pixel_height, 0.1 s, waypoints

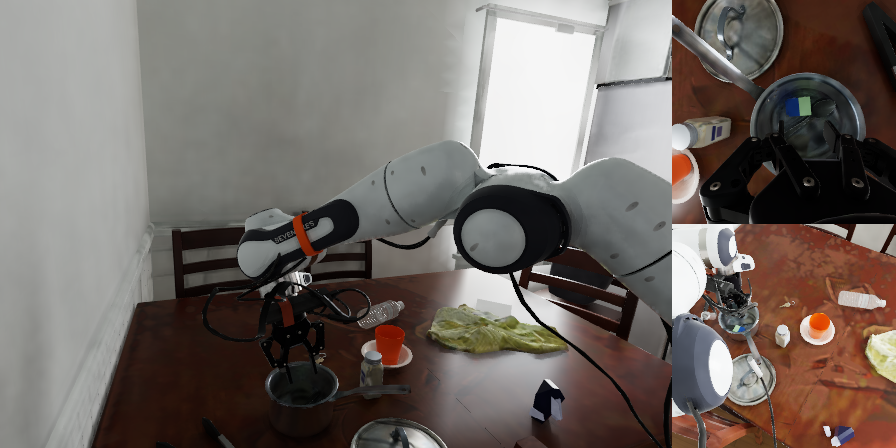R -48 494 726, 28 94 -20, -90 18 -39, 52. Camera 602, 1 22 97, 100 -5 0

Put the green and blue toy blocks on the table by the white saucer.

R301373107503495500501
